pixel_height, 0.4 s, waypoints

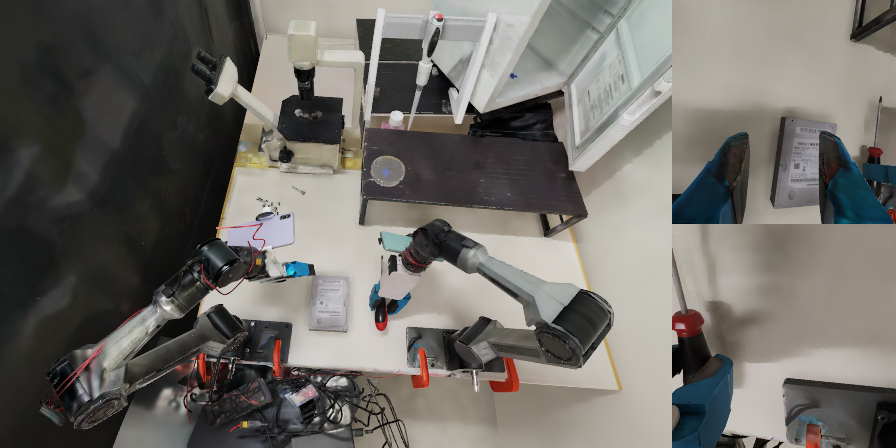R 134 858 204, -16 97 -17, 99 15 -9, 29. L -86 782 270, 30 90 32, 93 -35 9, 64. Camera 899, 1 89 46, 100 -2 0

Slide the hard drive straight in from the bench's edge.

R381308027497498495471 L297273117500500500499
